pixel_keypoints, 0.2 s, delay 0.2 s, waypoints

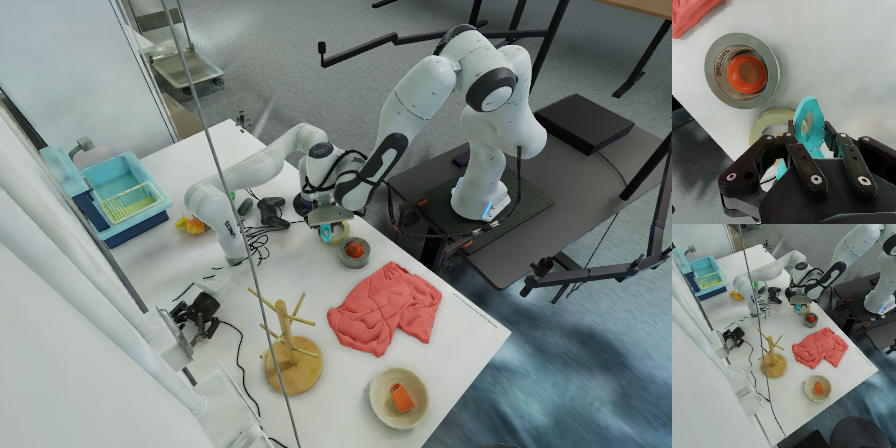R -35 21 1247, 1 65 76, -98 14 -11, 40. Camera 1049, 0 -65 -76

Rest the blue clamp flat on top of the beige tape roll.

R493462518497498514491499517
